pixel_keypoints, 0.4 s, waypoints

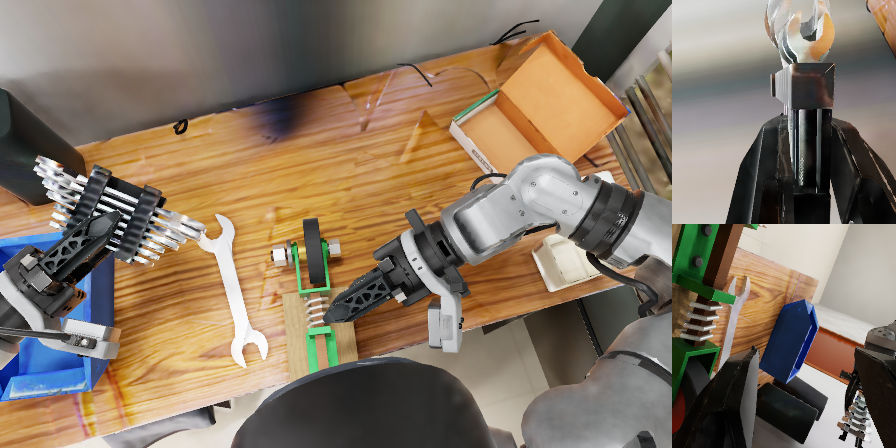R 5 84 557, -80 52 31, -30 12 -95, 53. L -207 -1 513, 69 -68 25, -13 22 97, 19. Camera 698, 0 -31 -95

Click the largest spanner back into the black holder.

R575550481500612513466641536 L164640497272500483266493519
